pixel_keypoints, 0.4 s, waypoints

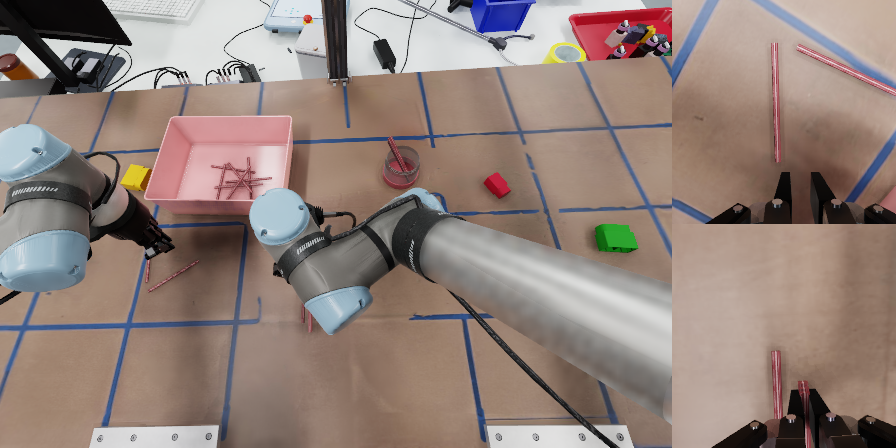R -57 118 691, 6 41 91, 100 -5 -4, 7. L -359 43 664, 6 41 91, -54 -75 38, 15. Camera 704, -5 -41 -91

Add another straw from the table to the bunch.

R465556503468580503477579503 L292492500326518502333540499
